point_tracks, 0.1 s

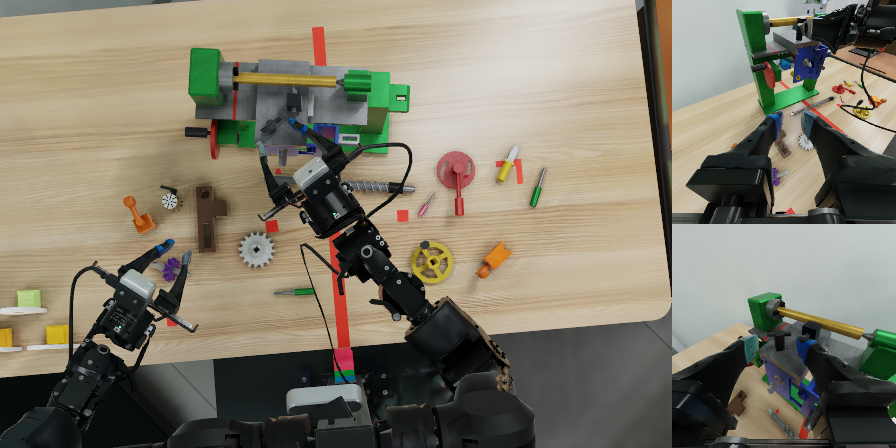R -81 -122 1210, -59 -80 11, 81 -59 7, 46. L -221 36 1248, 51 -79 34, 85 52 -5, 23. Camera 1470, 0 -8 -100
0: (328.6, 204.9, 1.196)
1: (257.0, 148.5, 1.207)
2: (296.3, 120.6, 1.212)
10: (128.5, 320.8, 1.208)
11: (191.5, 257.9, 1.247)
12: (165.5, 241.7, 1.249)

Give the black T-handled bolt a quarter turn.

0: (327.0, 200.7, 1.197)
1: (255.0, 144.7, 1.207)
2: (294.8, 116.2, 1.212)
10: (128.5, 320.8, 1.208)
11: (191.7, 258.0, 1.247)
12: (165.5, 241.6, 1.249)
